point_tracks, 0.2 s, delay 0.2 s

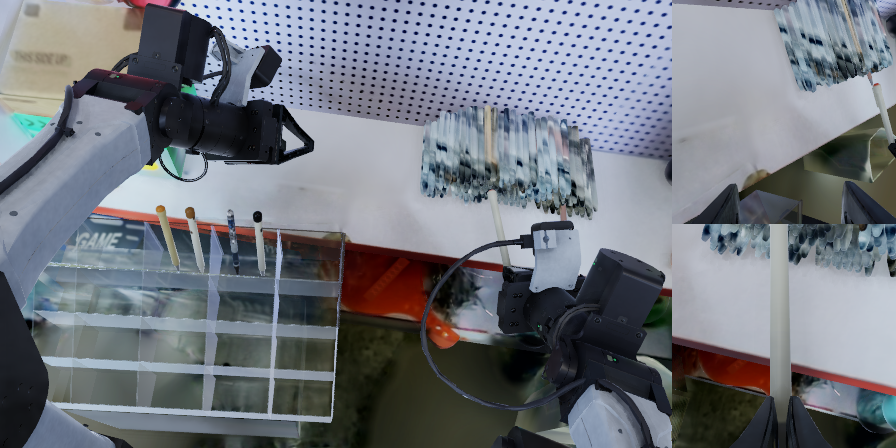R 234 67 686, -14 -35 93, 99 -7 12, 8. L -57 -100 643, 67 5 74, 73 8 -67, 49. Camera 701, 4 -46 -89
0: (561.1, 321.5, 0.575)
1: (502.1, 275.2, 0.684)
2: (522.1, 273.5, 0.688)
10: (207.7, 126.2, 0.555)
11: (309.4, 143.4, 0.620)
12: (272.2, 144.7, 0.666)

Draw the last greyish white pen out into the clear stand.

0: (523.2, 296.8, 0.581)
1: (461.9, 247.2, 0.680)
2: (475.5, 243.9, 0.684)
10: (221.6, 108.0, 0.576)
11: (324.0, 126.0, 0.628)
12: (290.3, 136.7, 0.680)
